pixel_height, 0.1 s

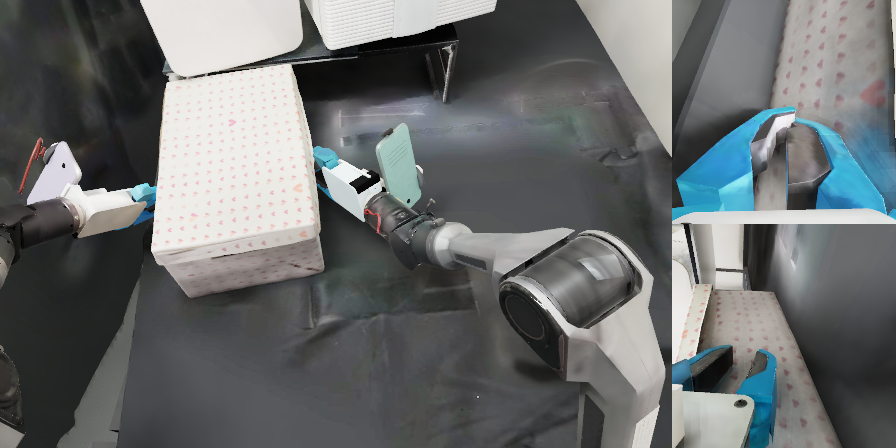R -78 617 542, -48 38 79, 26 92 -29, 29. L -357 651 505, 36 59 72, 66 -71 25, 0. Camera 699, -6 83 55, 100 7 0

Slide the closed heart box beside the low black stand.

R281169088504491498501 L157185079506500498500
